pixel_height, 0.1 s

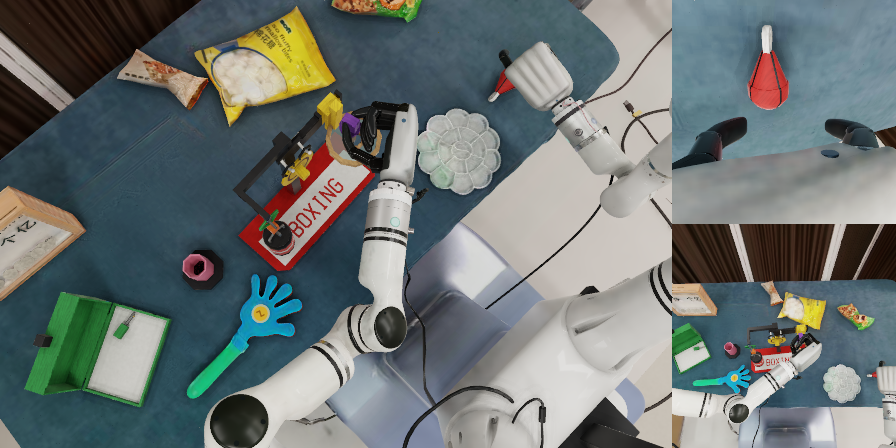R 363 972 493, 2 83 56, -75 -36 56, 68, tips -1 88 132, -12 147 148, -18 69 92, -34 75 80, -51 77 69. L 25 762 302, -71 47 52, 60 2 80, 14, tips -3 100 113, 16 116 144, 20 69 88, 37 74 78, 53 77 69. Camera 1052, 1 98 19, 100 -1 0

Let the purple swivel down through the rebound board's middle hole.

R521068080500500500506t500500500i500499500 L353119285504503502486t500500500i500500500
